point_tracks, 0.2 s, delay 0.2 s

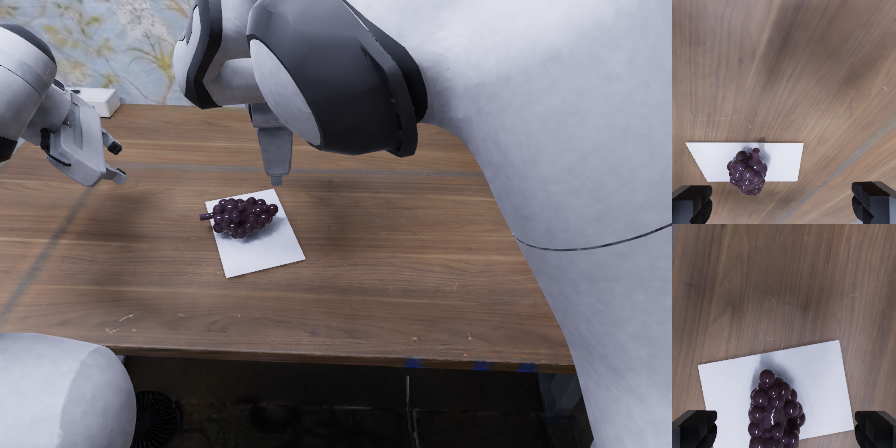R -104 -104 861, -3 77 64, 17 63 -75, 77. L -366 -105 849, 56 45 70, -37 -61 70, 77. Camera 641, 2 -76 -65
0: (270.8, 96.5, 0.785)
1: (272.0, 147.5, 0.898)
2: (276.5, 178.8, 0.825)
10: (47.1, 118.2, 0.766)
11: (114.0, 146.1, 0.883)
12: (118.3, 177.0, 0.815)

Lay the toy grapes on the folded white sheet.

0: (272.0, 97.0, 0.776)
1: (273.8, 147.3, 0.891)
2: (280.1, 179.9, 0.818)
10: (47.2, 118.2, 0.766)
11: (113.9, 146.1, 0.883)
12: (118.3, 177.1, 0.815)
